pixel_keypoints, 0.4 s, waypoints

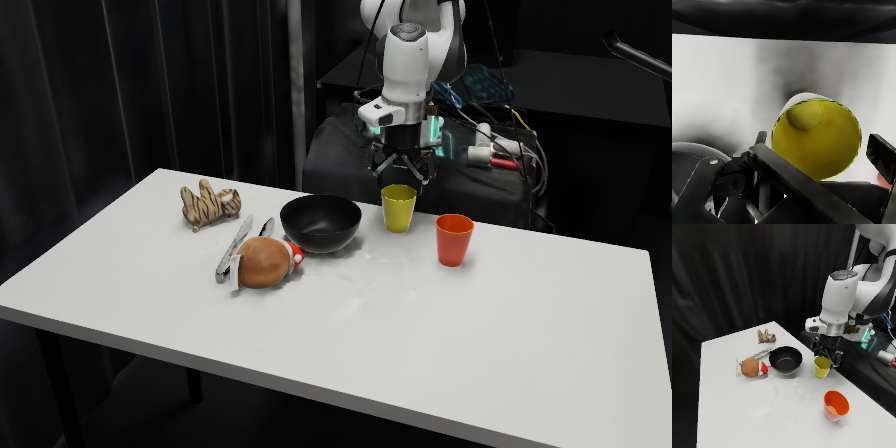R 137 -72 1430, 0 86 51, 95 16 -26, 85. Camera 756, 1 -86 -51

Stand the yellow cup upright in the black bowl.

R565382504539453504586464504
